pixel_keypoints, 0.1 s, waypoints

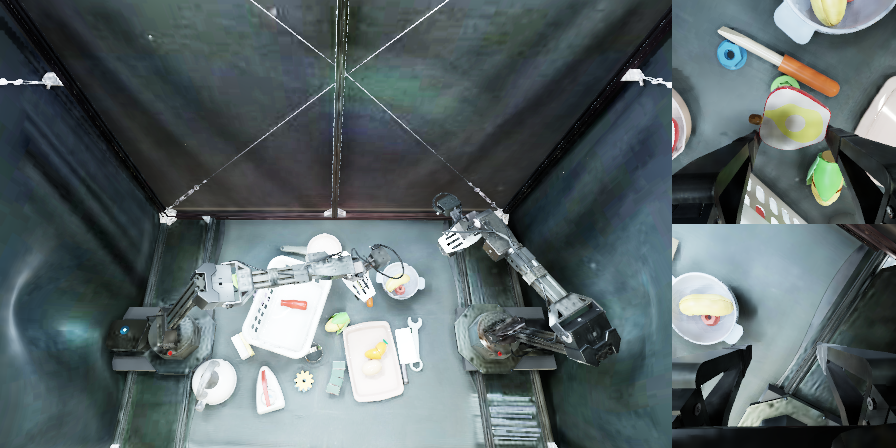R 337 66 1146, -9 33 94, 86 -45 24, 54. L 62 184 1189, 19 33 92, 54 75 -38, 50. Camera 1247, 2 -45 -89

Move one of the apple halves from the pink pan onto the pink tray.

R631515500604543499625524501 L534642452543661458539647447
